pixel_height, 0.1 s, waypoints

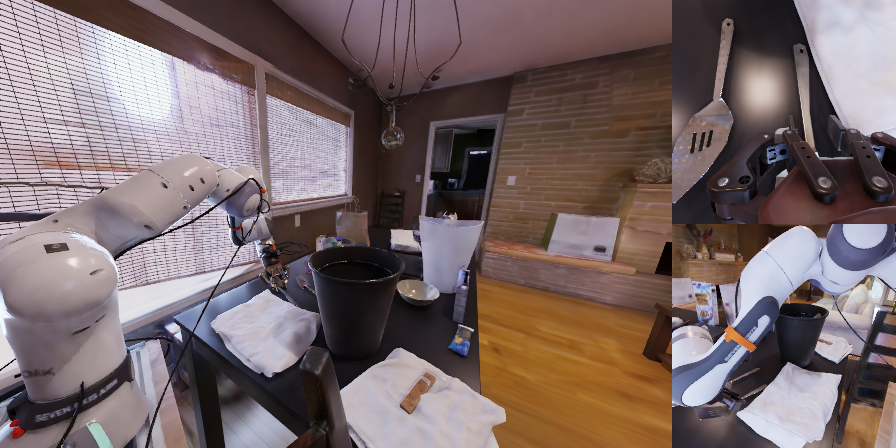R -237 484 853, 44 73 -52, -76 -1 -65, 40. Camera 510, 0 22 98, 100 -1 0

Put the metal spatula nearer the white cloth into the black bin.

R281290021503499501460
